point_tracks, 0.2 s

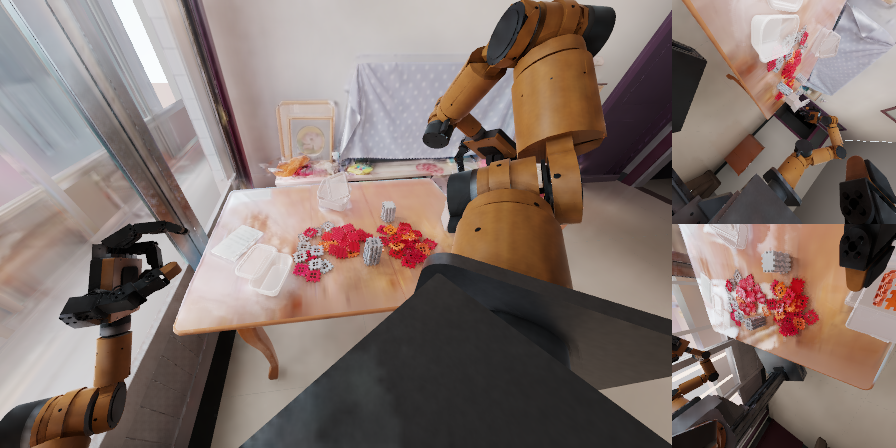R 524 -163 839, -41 84 35, -82 -51 26, 69, tips -94 -71 152, -118 -143 155, -93 -161 152, -37 -90 42, -19 -109 35. L -335 61 458, 97 -19 18, -26 -71 65, 69, tips -93 70 152, -117 143 154, -92 160 151, -37 91 42, -18 109 35. Base. Head -38 42. Camera 679, 0 -75 -66
0: (492.7, 151.6, 0.797)
1: (483.8, 186.9, 0.827)
2: (460.9, 176.3, 0.851)
3: (-0.094, -0.071, 0.152)
4: (-0.118, -0.143, 0.155)
5: (-0.093, -0.161, 0.152)
6: (-0.037, -0.090, 0.042)
7: (-0.019, -0.109, 0.035)
10: (111.0, 265.7, 0.437)
11: (181.1, 237.3, 0.487)
12: (171.7, 271.3, 0.429)
13: (-0.093, 0.070, 0.152)
14: (-0.117, 0.143, 0.154)
15: (-0.092, 0.160, 0.151)
16: (-0.037, 0.091, 0.042)
17: (-0.018, 0.109, 0.035)
base: (0.000, 0.000, 0.000)
head: (-0.662, 0.733)

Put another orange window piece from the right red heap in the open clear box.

0: (492.0, 146.5, 0.786)
1: (483.2, 182.4, 0.822)
2: (460.1, 172.4, 0.846)
6: (-0.038, -0.091, 0.042)
10: (111.1, 265.7, 0.437)
11: (181.2, 237.5, 0.487)
12: (171.8, 271.1, 0.430)
14: (-0.118, 0.143, 0.154)
base: (0.000, 0.000, -0.002)
